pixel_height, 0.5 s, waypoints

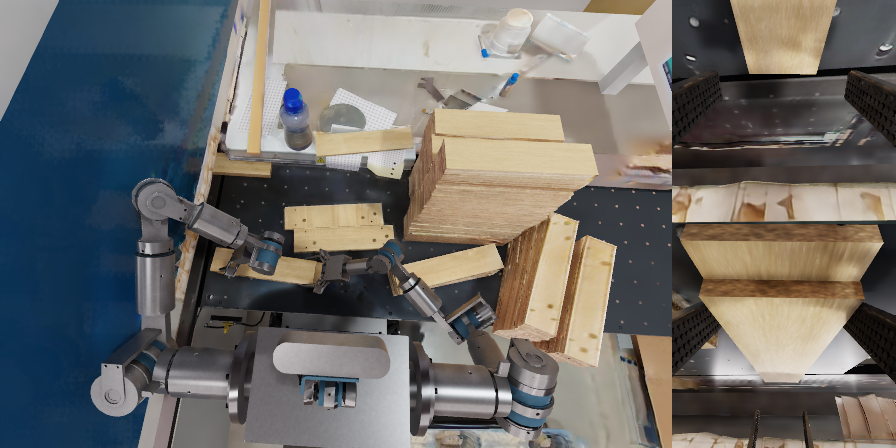R -100 1228 267, -68 73 9, -13 0 -99, 89. L -371 1146 307, -60 80 8, -14 0 -99, 91. Camera 1241, 1 94 35, 100 -1 0

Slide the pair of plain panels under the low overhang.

R307273012500499500504 L225256095500500500502
